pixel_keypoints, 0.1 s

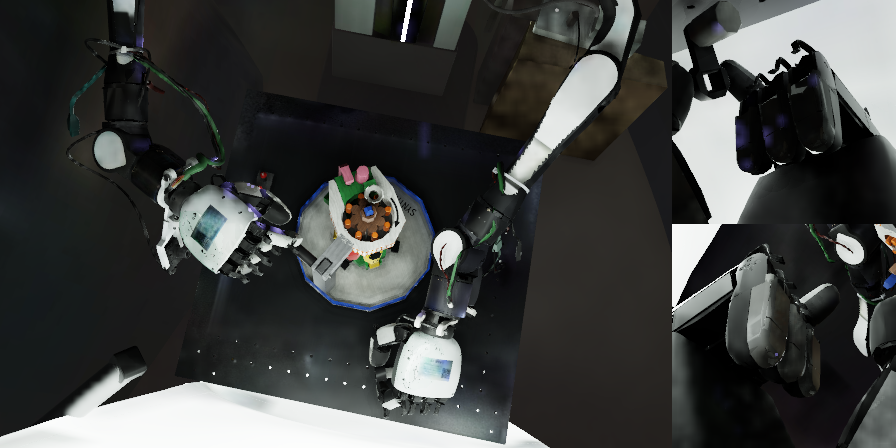R -64 5 991, 85 -6 52, -42 -66 62, 24, tips 19 97 73, 20 48 77, 16 74 8, 35 72 0, 52 73 -14. L 66 227 1122, -83 27 48, 15 95 -27, 20, tips 32 -91 67, 30 -43 69, 20 -72 11, 36 -69 -3, 50 -67 -14. Camera 1182, 0 -25 -97

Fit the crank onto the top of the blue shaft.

R369513500460524498445487502t500500500i500501500r500500500 L620701473546734475544714471t500500500i500500500m500500500
